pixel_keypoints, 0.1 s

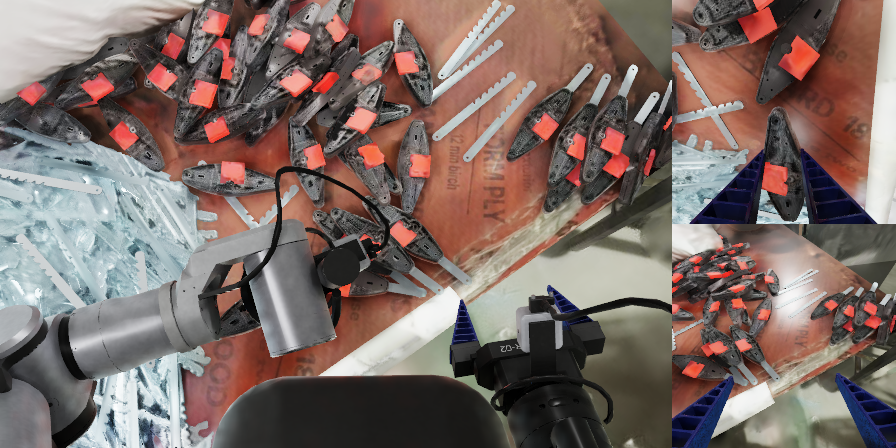R 201 89 1006, -14 -69 71, 99 -16 4, 103. L -74 93 1088, -5 11 99, 44 90 -8, 35. Camera 1155, 0 -21 -98

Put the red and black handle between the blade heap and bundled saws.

L446632513451644513445623511
